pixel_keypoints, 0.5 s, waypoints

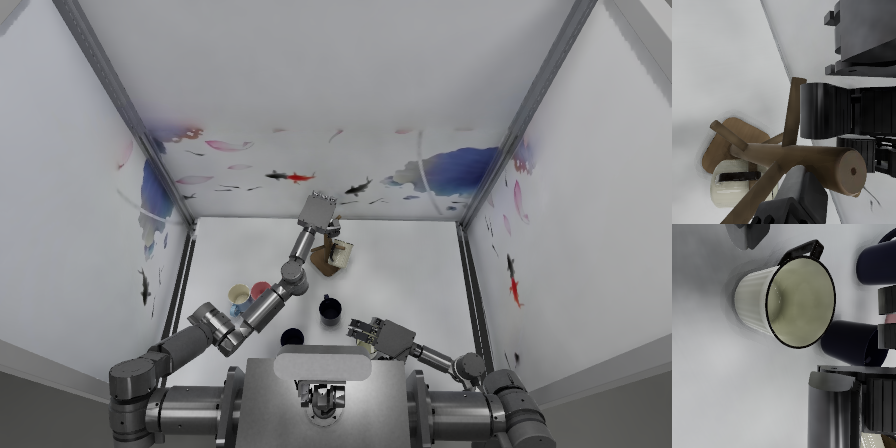R 119 397 1275, -28 42 86, 57 80 -21, 102, tips -59 -38 150, -92 -154 147, -68 -174 144, -6 -90 64. L -32 -11 1352, 10 48 87, -12 -86 49, 0, tips -57 93 117, -58 119 116, -22 91 80, -11 105 32. Camera 1418, 1 -54 -84

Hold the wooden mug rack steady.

R550670500524653501548705499t500500500i500501500m500501500r500500500 L489467503496495497494498501t500501498i500500500m500501502r500500500
